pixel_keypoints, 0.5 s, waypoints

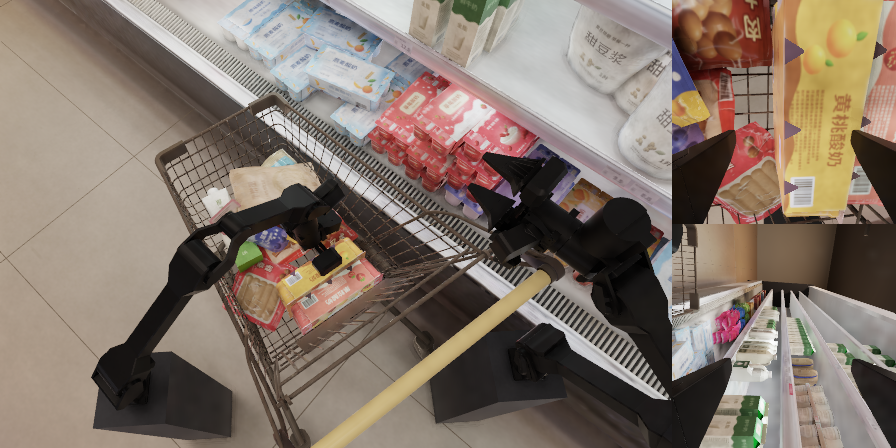R 215 -72 705, -72 -63 29, -3 -39 -92, 86. L -57 76 1196, 9 52 85, 59 66 -47, 82. Camera 1206, 0 -44 -90

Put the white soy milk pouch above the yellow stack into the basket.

L471505492488562494467523492
